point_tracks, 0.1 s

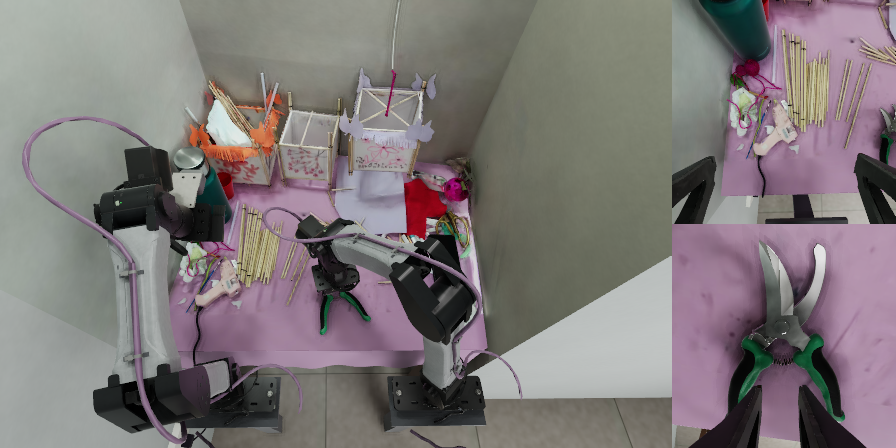R -1 162 929, 1 55 84, 97 -22 14, 23. L -276 3 732, -2 9 100, 100 2 2, 90. Camera 932, 1 -53 -85
0: (335.2, 267.0, 0.828)
1: (327.3, 290.6, 0.926)
2: (343.8, 286.5, 0.931)
10: (171.1, 219.4, 0.613)
11: (224.7, 226.1, 0.733)
12: (169.2, 225.1, 0.731)

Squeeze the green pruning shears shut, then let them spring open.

0: (335.6, 265.9, 0.822)
1: (326.7, 289.2, 0.920)
2: (343.5, 285.0, 0.927)
10: (171.1, 219.4, 0.612)
11: (224.7, 226.1, 0.733)
12: (169.2, 225.1, 0.731)
